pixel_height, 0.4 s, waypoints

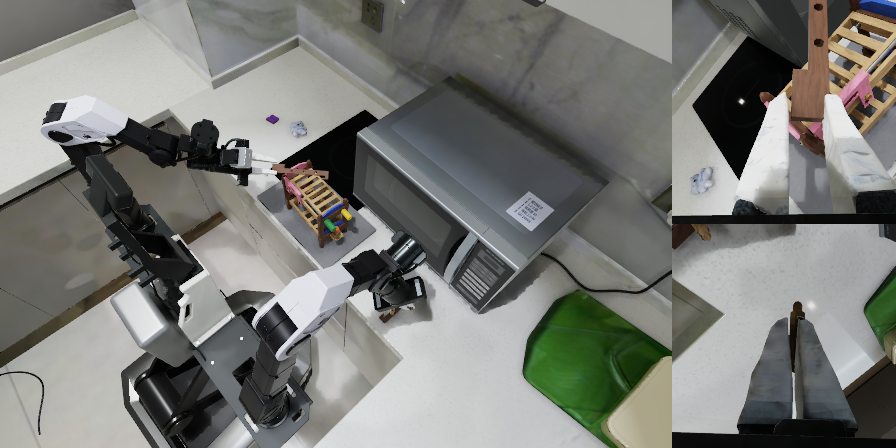R 169 851 311, 50 86 -2, 86 -50 10, 8. L -160 749 627, 92 37 14, -8 51 -86, 21. Camera 989, 0 85 53, 100 0 0

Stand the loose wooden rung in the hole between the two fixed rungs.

R404298099454455516492 L268208192522528500479
